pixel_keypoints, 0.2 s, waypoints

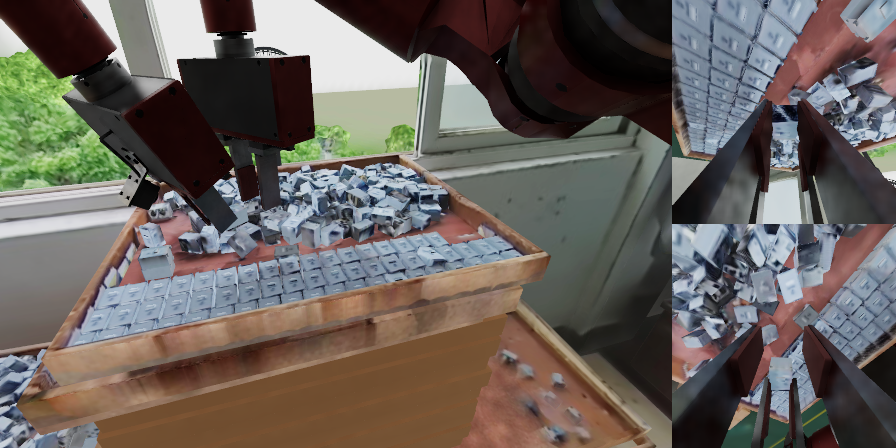R -92 -38 386, 4 87 49, 77 29 -57, 33. L -132 -11 351, 30 64 71, -74 -31 59, 19. Base. Head -14 30. Camera 223, -2 -87 -49

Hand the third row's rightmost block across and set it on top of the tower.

R406293501412446497438461504 L281342516363483488370491516 B500500500 E500500
